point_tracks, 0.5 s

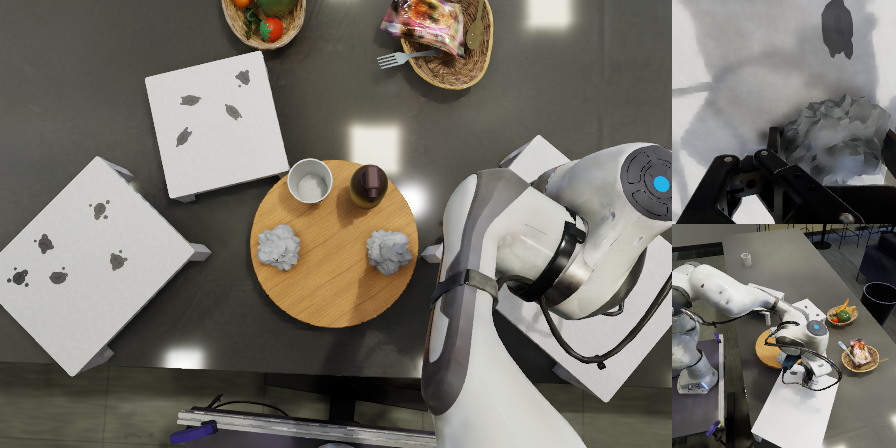R 283 -19 742, 2 5 100, -75 -66 5, 76. Camera 899, -1 -8 -100
0: (545.9, 205.3, 0.622)
1: (536.4, 232.1, 0.740)
2: (490.1, 192.7, 0.744)

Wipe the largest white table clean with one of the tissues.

0: (546.7, 221.1, 0.629)
1: (527.6, 239.9, 0.746)
2: (500.5, 216.7, 0.750)
